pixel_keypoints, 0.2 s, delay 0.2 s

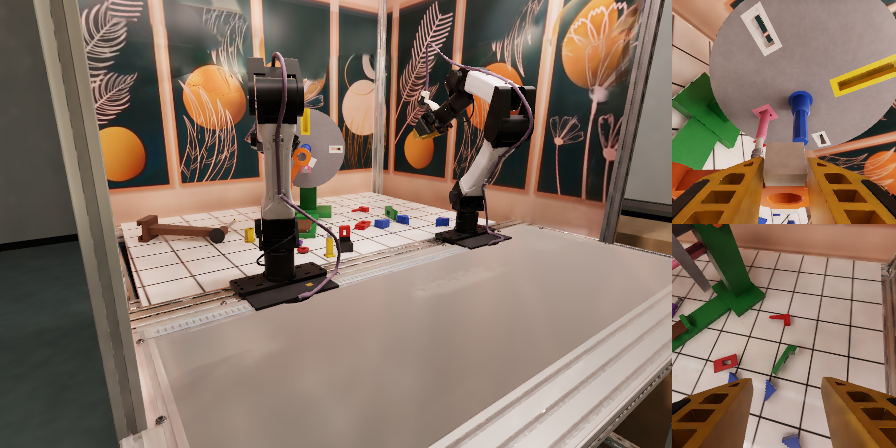R 279 -289 1213, -59 49 64, 67 -15 73, 46. L -135 -217 1103, 20 -8 98, 47 -87 -16, 26. Camera 328, 0 -96 -26

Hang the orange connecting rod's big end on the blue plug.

R612331504578367505590367510 L442380517460377514454392514
